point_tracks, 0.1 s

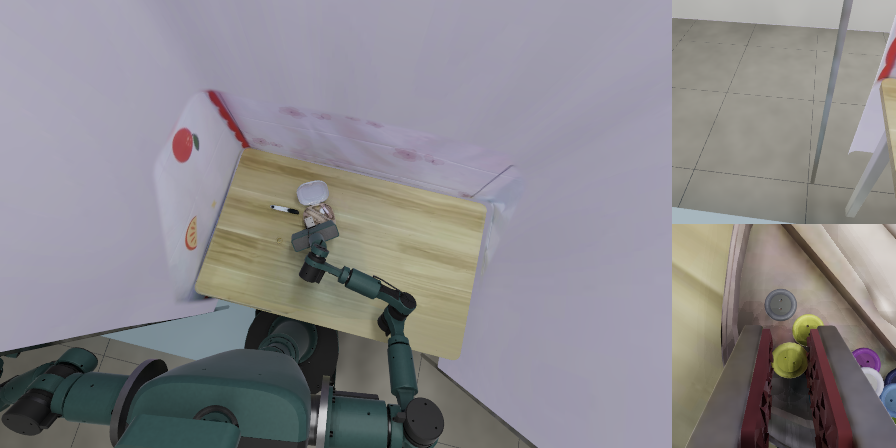R -89 14 1143, -16 -22 96, 93 -35 7, 10. L -672 38 836, 9 -83 56, 100 9 -3, 86. Camera 1177, 0 -20 -98
0: (315.0, 236.3, 1.028)
1: (308.2, 229.3, 1.142)
2: (315.7, 226.5, 1.144)
10: (60.7, 279.1, 0.769)
11: (105.9, 239.7, 0.835)
12: (67.7, 236.1, 0.838)

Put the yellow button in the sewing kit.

0: (314.7, 236.4, 1.030)
1: (309.0, 229.1, 1.145)
2: (315.0, 226.9, 1.147)
10: (60.7, 279.1, 0.770)
11: (105.9, 239.7, 0.835)
12: (67.7, 236.1, 0.838)
